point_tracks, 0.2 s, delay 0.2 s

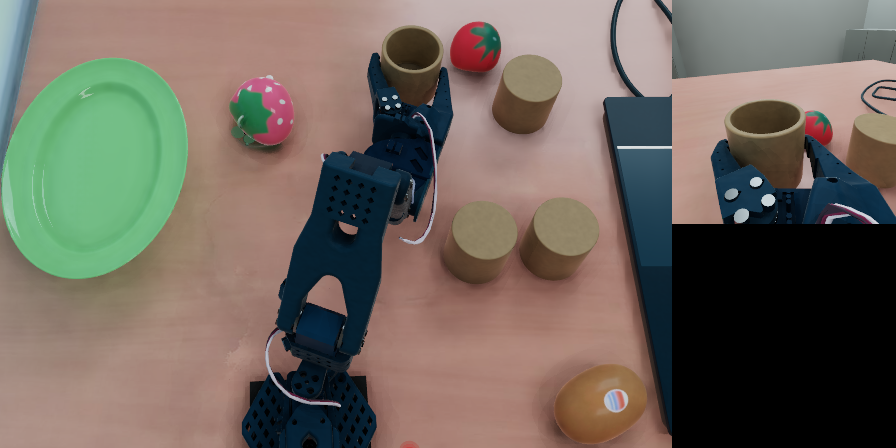R 84 -148 731, 34 -80 49, 94 32 -14, 58. Camera 650, 0 -45 -89
0: (383.9, 165.6, 0.672)
1: (384.6, 59.6, 0.736)
2: (461.5, 82.8, 0.725)

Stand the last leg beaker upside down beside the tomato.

0: (387.9, 154.0, 0.656)
1: (402.2, 41.4, 0.709)
2: (451.9, 75.1, 0.722)
